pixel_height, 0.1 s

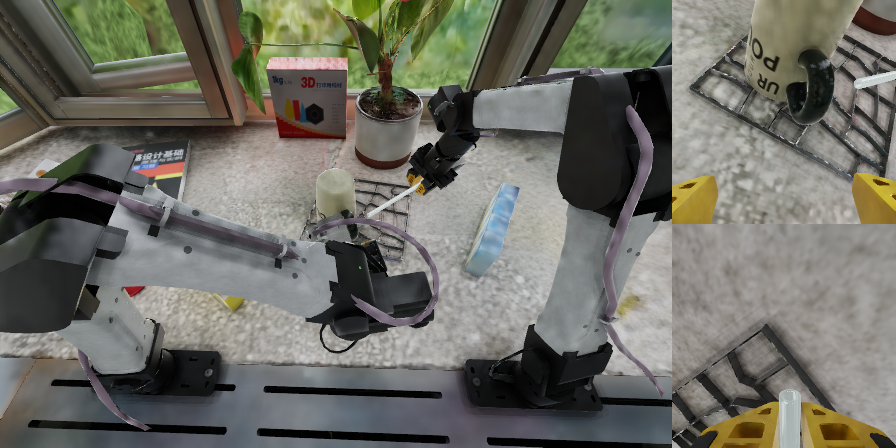R 188 508 498, -24 95 19, 59 30 -75, 9. L 10 462 276, -3 56 83, 93 -29 24, 69. Camera 560, -1 80 60, 100 1 0

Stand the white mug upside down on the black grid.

R414189043495504500493 L346256099500500499501
